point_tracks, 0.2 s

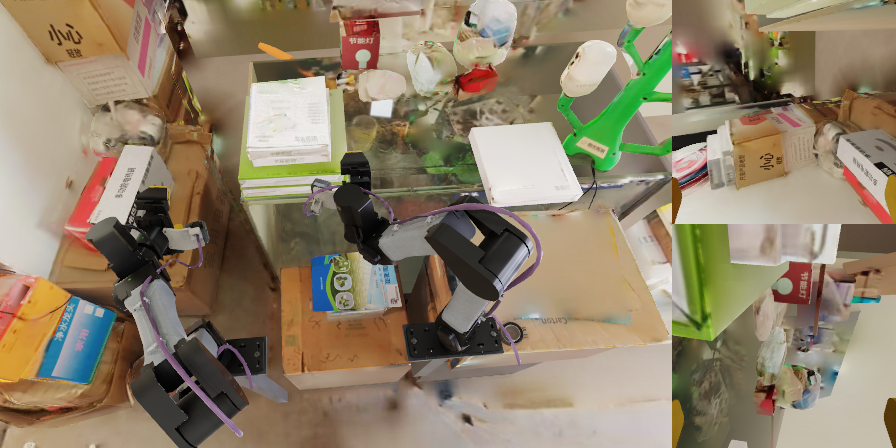R 43 -122 913, -1 -77 64, -7 -63 -77, 92. L -355 -29 846, 7 -65 76, 2 76 65, 92. Camera 896, -2 -47 -88
0: (356.7, 210.3, 0.837)
1: (355.1, 188.8, 0.956)
2: (353.3, 153.2, 0.870)
10: (147.6, 249.3, 0.755)
11: (179.0, 230.1, 0.882)
12: (164.0, 189.3, 0.809)

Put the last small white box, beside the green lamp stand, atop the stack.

0: (378.2, 212.3, 0.830)
1: (369.6, 191.7, 0.951)
2: (369.9, 155.3, 0.865)
10: (147.7, 249.3, 0.755)
11: (179.1, 230.2, 0.883)
12: (164.1, 189.2, 0.809)
